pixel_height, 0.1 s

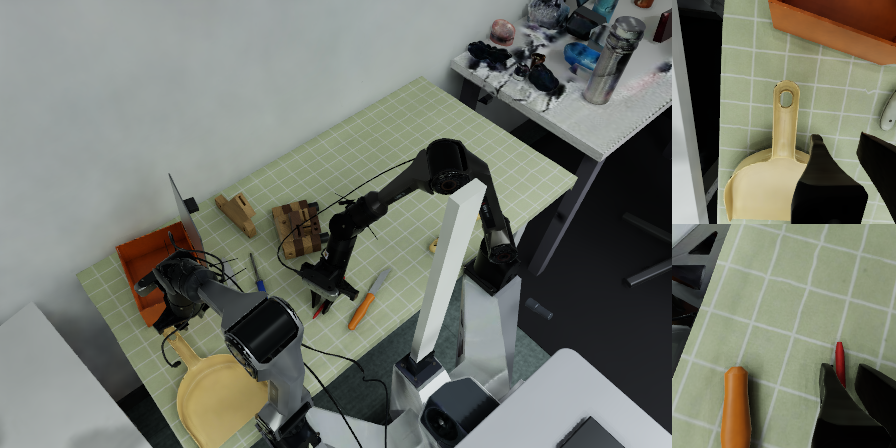R -34 1128 626, -26 88 -39, -83 0 55, 21. L -300 1024 538, -11 99 10, 69 1 73, 32. Camera 1147, 0 79 61, 100 0 0

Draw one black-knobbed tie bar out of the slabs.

R322301030500500500521 L196317130502501500540
